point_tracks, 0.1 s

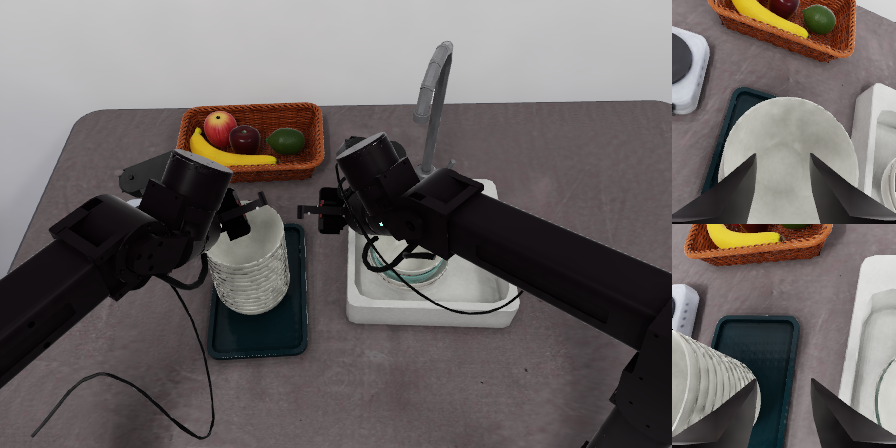R 4 -15 756, -38 -2 93, 93 3 38, 32. L -160 -5 701, 4 -13 99, 93 -36 -8, 32. Camera 781, -1 -63 -78
0: (376.1, 213.2, 0.645)
1: (322.3, 212.7, 0.747)
2: (355.2, 214.0, 0.766)
10: (188.7, 233.4, 0.582)
11: (234.4, 213.5, 0.699)
12: (199.4, 227.3, 0.703)

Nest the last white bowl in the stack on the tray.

0: (428.6, 224.9, 0.651)
1: (372.7, 218.7, 0.756)
2: (406.2, 222.2, 0.773)
10: (247.1, 224.9, 0.597)
11: (288.8, 207.4, 0.711)
12: (254.1, 219.0, 0.719)
